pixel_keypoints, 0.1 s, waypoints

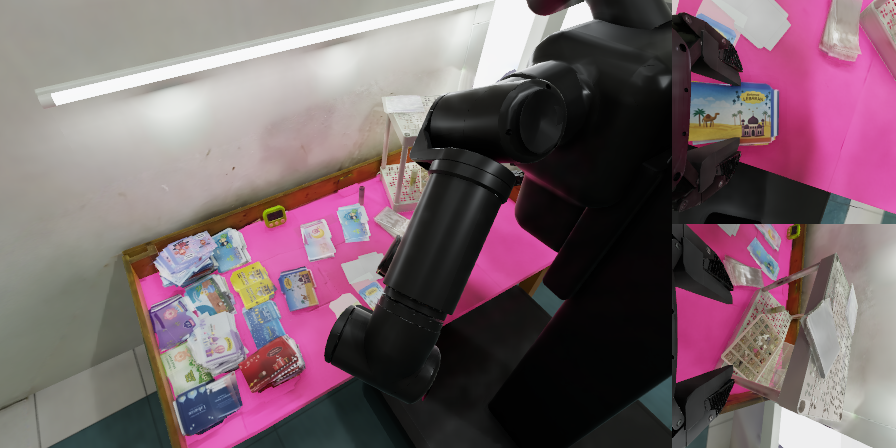R 431 -143 1106, -53 -6 85, 77 -45 45, 82. L 211 191 1045, 24 35 91, 81 45 -38, 73. Camera 919, 0 -68 -73

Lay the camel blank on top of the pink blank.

L581601506599628507569603503
